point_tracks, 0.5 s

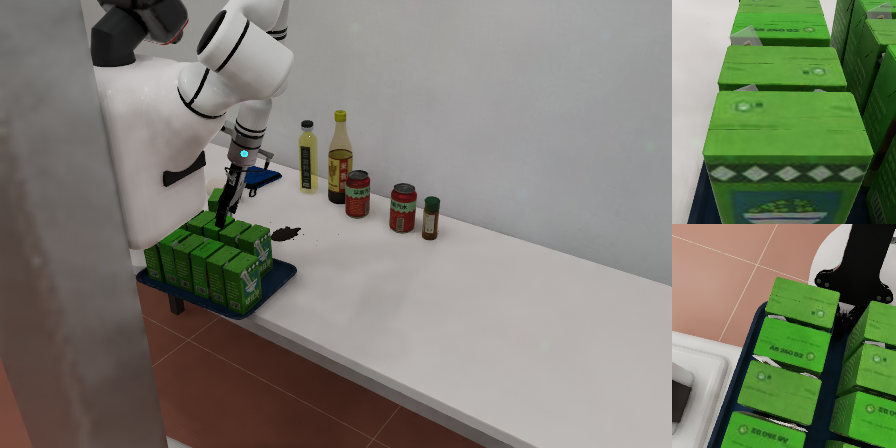R -225 -21 1298, -30 76 58, 26 -52 81, 55. L -365 71 1409, 63 78 5, -49 44 -75, 0. Camera 788, 0 -86 -51
0: (239.2, 167.0, 1.229)
1: (219.4, 223.4, 1.268)
2: (233.9, 204.9, 1.329)
10: (138.8, 214.0, 1.404)
11: (170.0, 257.9, 1.402)
12: (176.1, 253.6, 1.417)

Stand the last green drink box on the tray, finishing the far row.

0: (229.0, 162.4, 1.246)
1: (208.3, 213.8, 1.300)
2: (234.4, 199.2, 1.351)
10: (138.8, 214.0, 1.404)
11: (170.1, 257.9, 1.402)
12: (176.2, 253.6, 1.417)
